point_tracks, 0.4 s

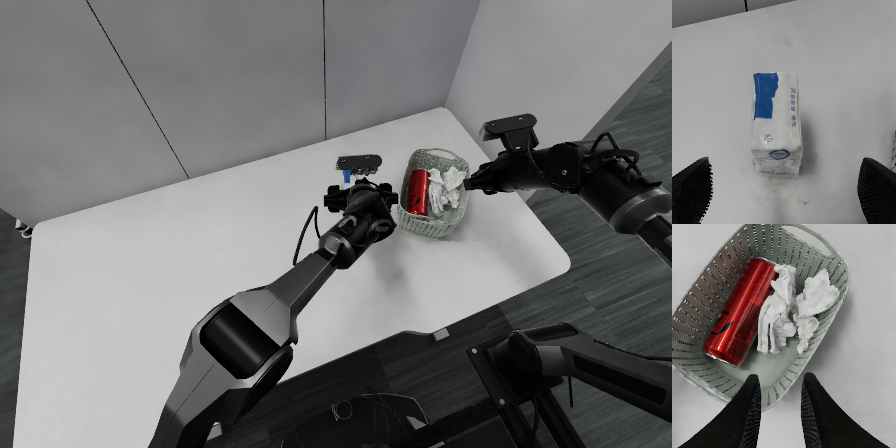R 281 -90 619, -11 -7 99, 96 -25 9, 21. L 46 -68 706, -3 -26 96, 100 -4 2, 79. Camera 717, 0 -50 -87
0: (526.7, 171.3, 0.501)
1: (473.1, 179.6, 0.618)
2: (492.8, 174.6, 0.621)
10: (363.5, 204.0, 0.590)
11: (380.0, 191.8, 0.707)
12: (334.6, 193.6, 0.705)

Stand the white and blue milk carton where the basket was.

0: (526.9, 174.3, 0.502)
1: (474.0, 182.5, 0.619)
2: (493.6, 177.4, 0.623)
10: (362.9, 204.9, 0.593)
11: (379.1, 192.9, 0.711)
12: (333.5, 195.0, 0.708)
